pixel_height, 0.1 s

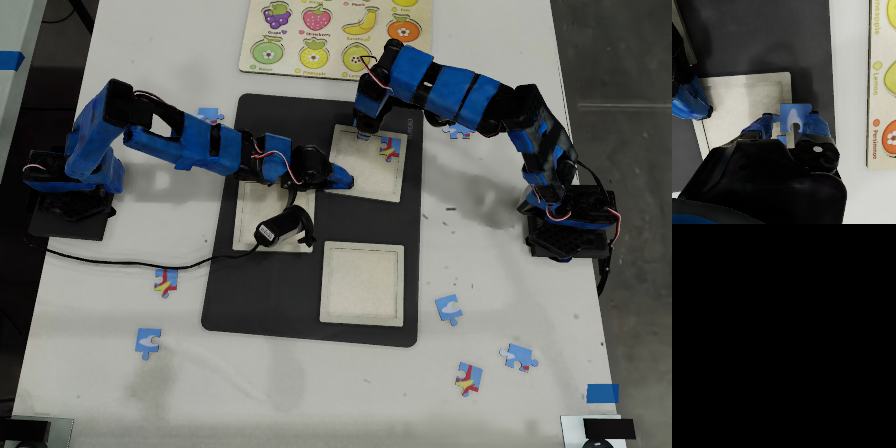R 54 641 382, -8 100 4, 22 -2 97, 36. L 30 652 300, 88 48 2, -48 88 -1, 2. Camera 681, 2 94 33, 100 -2 0

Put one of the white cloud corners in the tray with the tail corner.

R359130043500499500494 L343183015500500500499
